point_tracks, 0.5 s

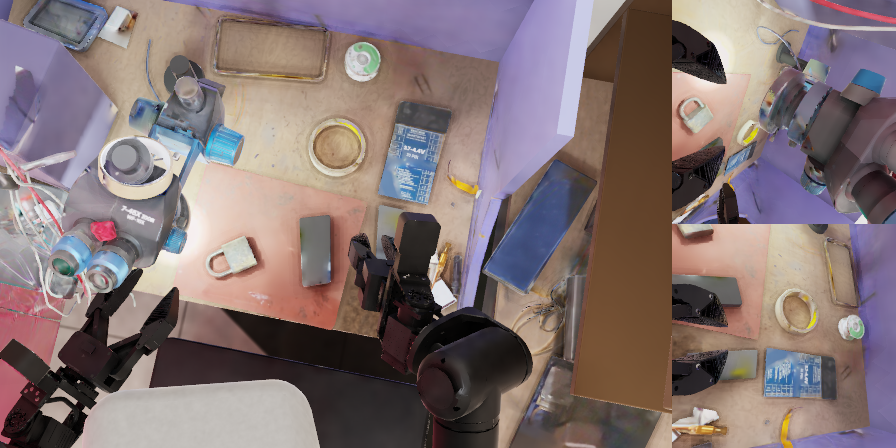R 56 24 1193, -13 -43 90, 98 10 18, 26. L -251 80 1138, 54 -78 33, 79 32 -52, 70. Camera 1254, 0 -17 -99
0: (389.1, 279.6, 1.086)
1: (359.0, 238.6, 1.189)
2: (389.0, 241.5, 1.198)
10: (103.8, 351.4, 1.098)
11: (179.5, 292.4, 1.114)
12: (136.4, 269.5, 1.161)

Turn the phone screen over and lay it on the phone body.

0: (389.7, 268.6, 1.128)
1: (360.4, 231.4, 1.240)
2: (418.8, 238.4, 1.238)
10: (103.9, 351.5, 1.098)
11: (179.6, 292.5, 1.114)
12: (136.5, 269.6, 1.161)
